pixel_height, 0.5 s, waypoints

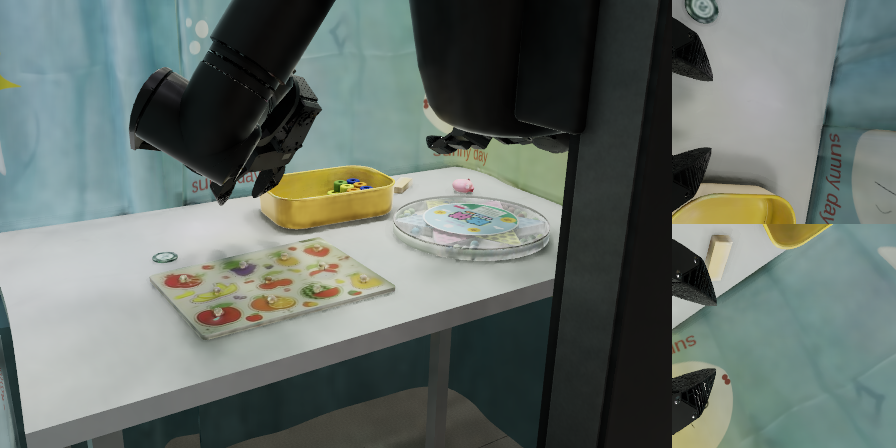R 197 309 1422, -40 20 89, 42 -83 37, 59. L -168 387 1189, -41 77 49, 77 1 64, 62. Camera 465, 0 34 94, 100 0 0

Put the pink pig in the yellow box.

R455140118439517478499 L175227062505483504505
